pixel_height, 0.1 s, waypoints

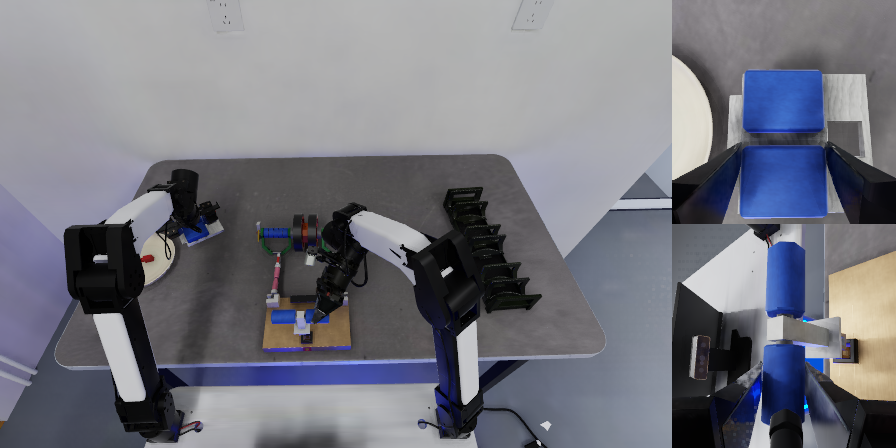R -44 676 310, -50 60 -62, -3 70 71, 28. L -414 734 610, -27 88 39, 83 1 55, 62. Camera 815, 0 76 64, 100 0 0

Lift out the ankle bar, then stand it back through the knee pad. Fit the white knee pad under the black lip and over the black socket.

R329311150501499498472 L198231097500521496459
